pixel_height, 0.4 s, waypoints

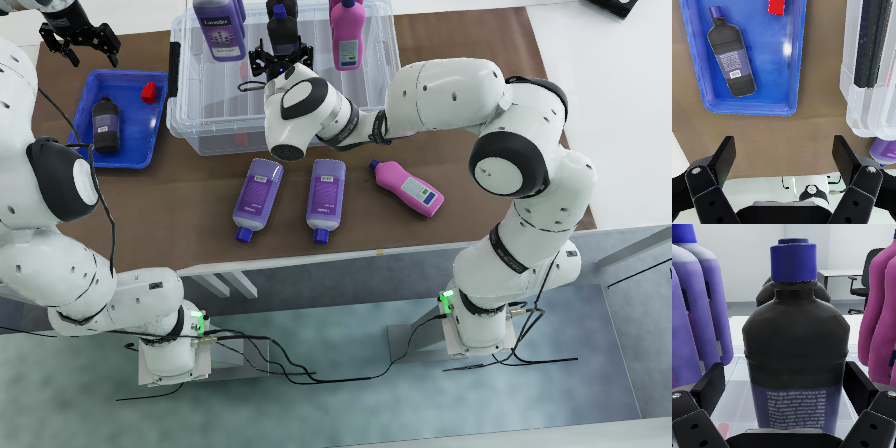R -144 822 779, -10 13 99, 99 2 10, 88. L -566 807 695, -2 99 -11, 100 2 -1, 87. Camera 1110, -1 94 35, 100 1 0

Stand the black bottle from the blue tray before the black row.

R303045322487501496500 L091075249486492498501
